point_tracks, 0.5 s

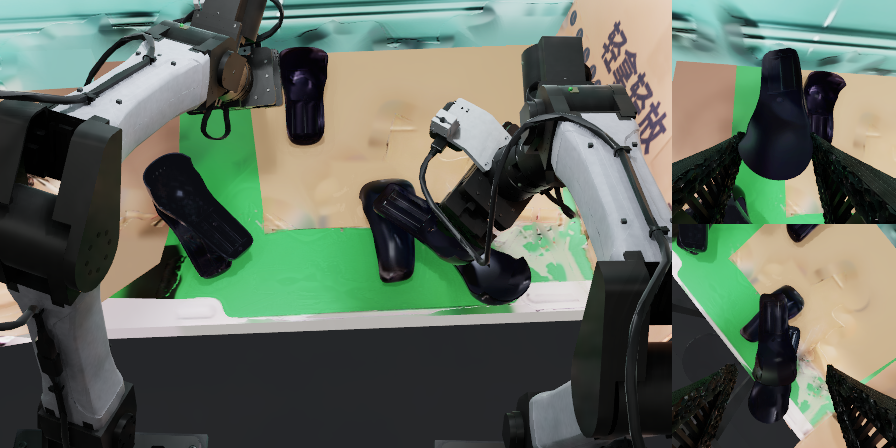R 149 -28 959, -35 25 90, 59 -69 42, 92. L -120 -169 1060, 1 -6 100, 100 -9 -2, 68. Camera 931, 0 -51 -86
0: (528.5, 165.7, 0.851)
1: (442.5, 233.5, 0.936)
2: (495.0, 166.0, 0.983)
10: (224.6, 76.8, 0.940)
11: (274.0, 83.8, 1.059)
12: (203.4, 90.4, 1.061)

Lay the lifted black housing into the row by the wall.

0: (539.6, 187.8, 0.856)
1: (458.4, 261.0, 0.939)
2: (505.5, 189.5, 0.989)
10: (235.5, 98.8, 0.973)
11: (271.6, 108.4, 1.093)
12: (216.9, 111.0, 1.092)
